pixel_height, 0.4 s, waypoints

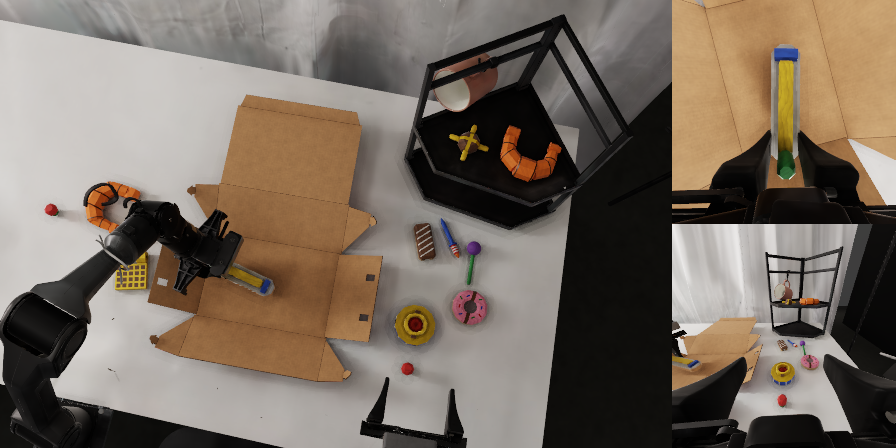R 131 1089 34, 17 17 97, 99 -2 -17, 100. L -225 1232 274, 31 94 -14, -42 0 -91, 34. Camera 1272, 0 96 28, 100 0 0

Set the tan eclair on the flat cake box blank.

R418392183 L221268025499500499466
